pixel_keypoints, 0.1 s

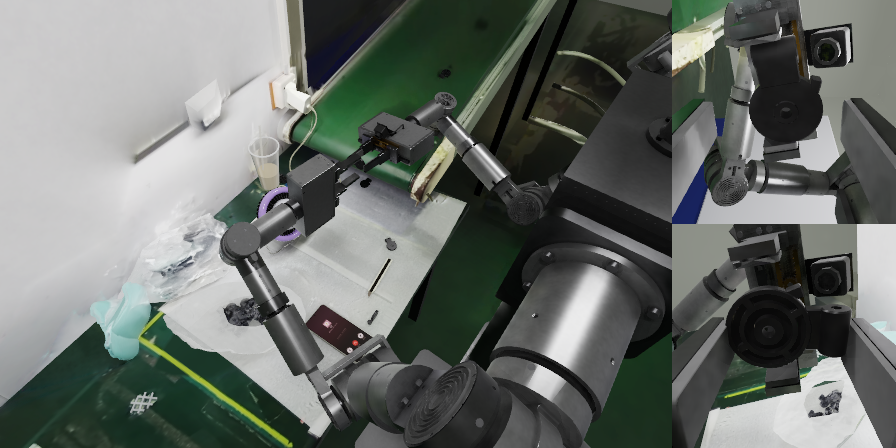R 51 -131 901, -71 55 -44, -69 -44 58, 40. L 37 -115 884, 72 -54 44, 1 -63 -78, 46. Camera 969, -1 -63 -77

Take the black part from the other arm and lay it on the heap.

R560370500527411513521406487 L480458505522398507521429501
